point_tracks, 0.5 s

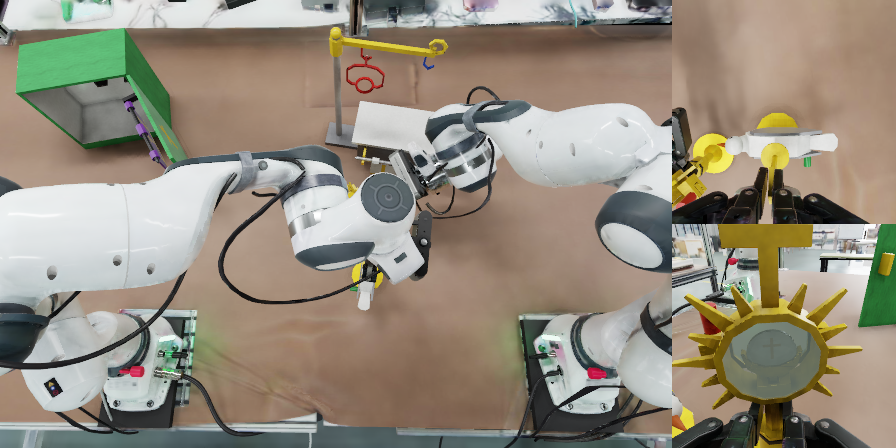R 56 -29 998, -86 44 27, -36 -88 31, 17. L 72 73 846, 3 31 95, -15 94 -30, 6. Camera 1051, -2 -32 -95
0: (401.9, 189.9, 0.966)
1: (361.3, 218.9, 0.993)
2: (355.7, 206.0, 1.004)
10: (373.3, 243.6, 0.731)
11: (369.4, 264.5, 0.842)
12: (371.0, 252.7, 0.849)

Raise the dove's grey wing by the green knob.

0: (401.8, 189.8, 0.966)
1: (359.9, 215.9, 0.995)
2: (356.9, 208.8, 1.002)
10: (391.7, 248.9, 0.712)
11: (387.4, 268.7, 0.822)
12: (384.5, 259.4, 0.829)
